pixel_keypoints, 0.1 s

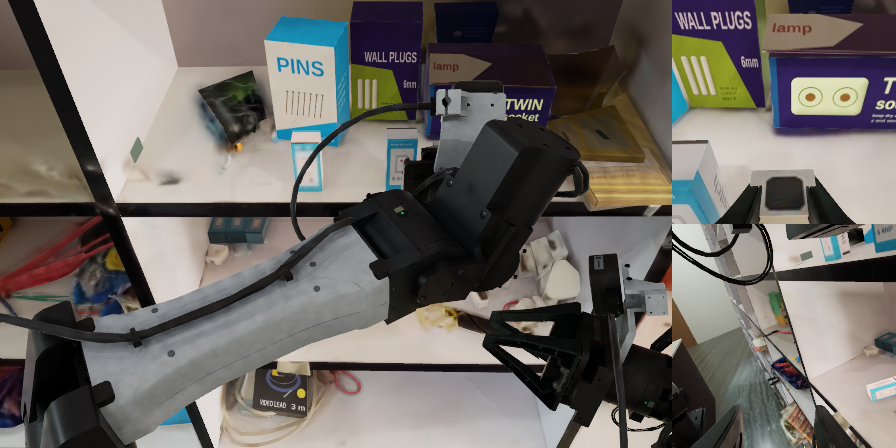R 157 102 531, -92 -29 26, 36 -41 84, 35. L 114 -71 586, 3 -52 85, 100 0 -3, 20. Camera 728, -3 -70 -71

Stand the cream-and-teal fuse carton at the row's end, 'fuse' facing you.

R799730500661690496668636503 L629490509622403508603403507
